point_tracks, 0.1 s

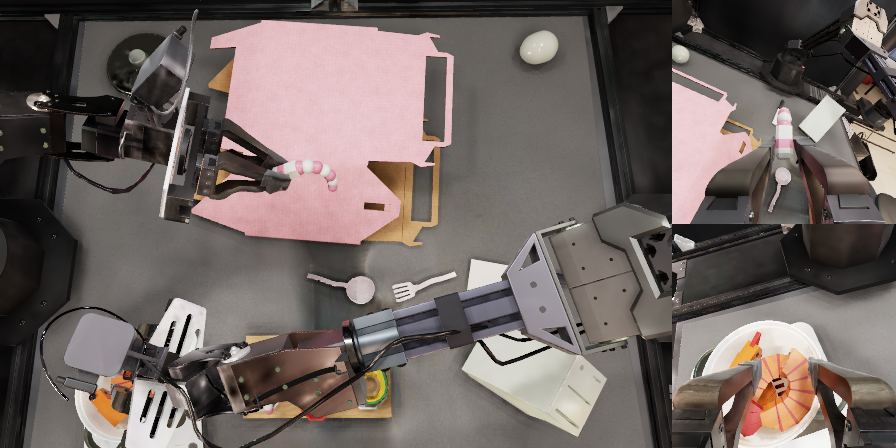R -244 167 566, -76 14 64, 17 -90 40, 36. L -58 -52 507, 94 18 27, 4 76 -65, 14. Camera 698, -1 -24 -97
0: (182.5, 374.3, 0.489)
1: (116.1, 393.7, 0.555)
2: (132.9, 344.6, 0.577)
10: (158.4, 147.0, 0.474)
11: (278.9, 185.1, 0.495)
12: (280.0, 161.9, 0.518)

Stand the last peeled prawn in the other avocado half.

0: (186.4, 378.9, 0.471)
1: (115.7, 399.5, 0.534)
2: (133.4, 347.8, 0.558)
10: (158.4, 147.0, 0.474)
11: (279.1, 180.1, 0.500)
12: (279.8, 166.7, 0.513)
